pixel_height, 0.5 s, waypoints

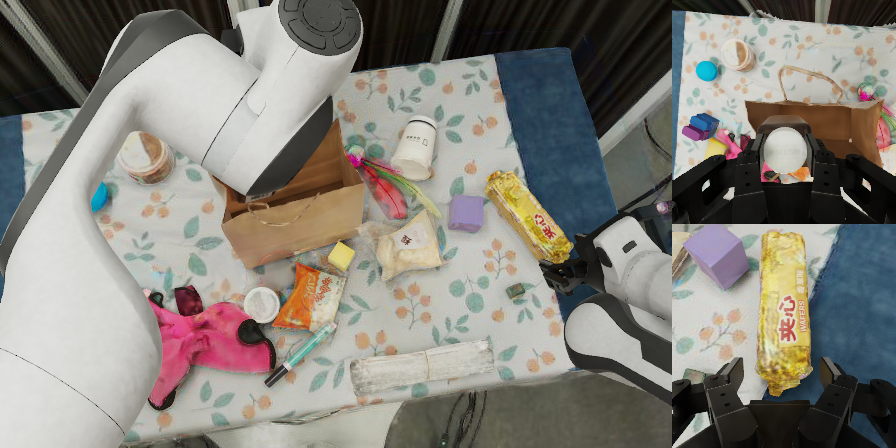R 376 1085 247, -28 87 41, 83 0 56, 68. L -91 783 327, -24 97 9, 93 20 30, 35. Camera 1143, 0 96 26, 100 0 0

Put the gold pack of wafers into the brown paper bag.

R554253025500500500501 L265167252501500500465
